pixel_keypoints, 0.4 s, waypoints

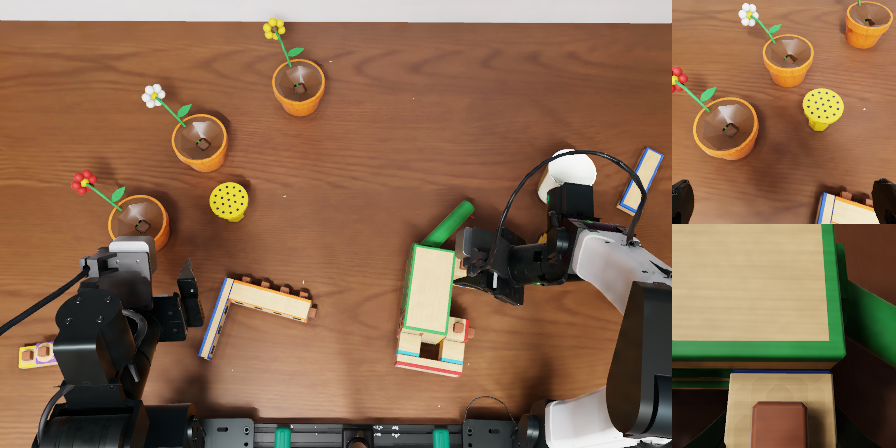R 197 75 881, -69 15 70, 16 -92 35, 31. L -224 57 696, -3 -59 81, 100 -3 2, 82. Camera 901, 0 -34 -94

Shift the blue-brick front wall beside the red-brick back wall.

R683536459620562487621544474 L295676502366567501279569503
